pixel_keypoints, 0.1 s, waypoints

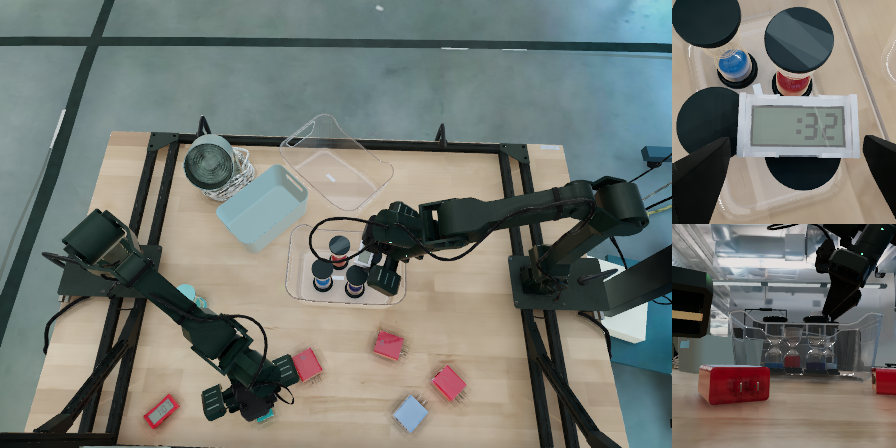R 79 63 950, -50 22 84, 30 -86 41, 73. L -154 373 926, 19 79 58, 92 -36 18, 33. Camera 1014, 1 -42 -91

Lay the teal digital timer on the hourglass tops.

R574529499530576499544514501 L407718500431767496421774503
